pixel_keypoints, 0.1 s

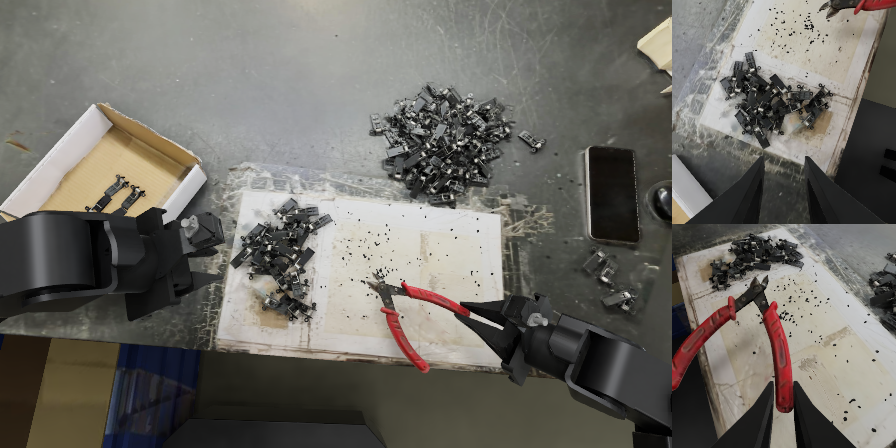R 179 122 514, -68 -22 70, 54 -80 27, 15. L -152 51 453, 47 12 87, 27 92 -28, 30. Camera 600, -1 -29 -96

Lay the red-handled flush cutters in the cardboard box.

R698674476600632480606611473 L277558500379595498372530501
